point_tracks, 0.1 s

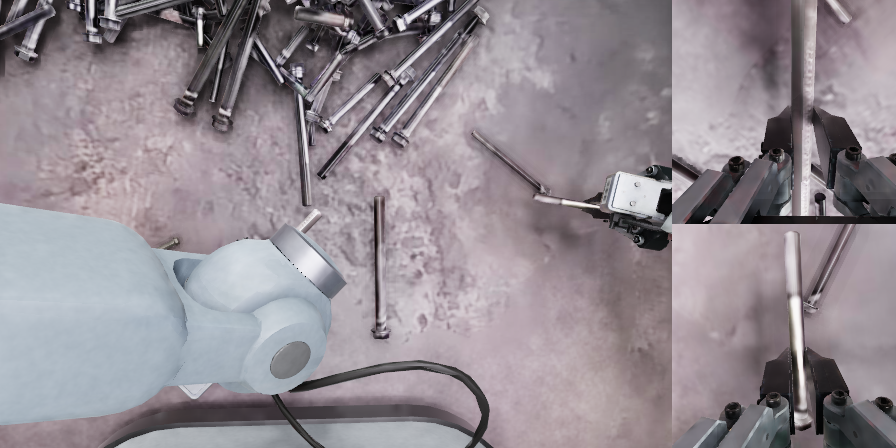R 330 -23 656, -23 -5 97, 18 -98 -1, 10. L -89 55 621, -12 -1 99, -71 -70 -10, 14. Camera 702, 9 3 -100
0: (669.8, 208.8, 0.540)
1: (587.3, 217.7, 0.657)
2: (591.5, 195.2, 0.656)
10: (260.8, 281.2, 0.501)
11: (253.6, 259.3, 0.619)
12: (273.5, 278.3, 0.622)

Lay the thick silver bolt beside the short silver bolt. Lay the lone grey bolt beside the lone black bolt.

0: (670.1, 208.6, 0.540)
1: (588.2, 213.9, 0.656)
2: (591.0, 198.8, 0.656)
10: (319.2, 289.3, 0.509)
11: (304.6, 274.5, 0.627)
12: (319.5, 280.3, 0.629)
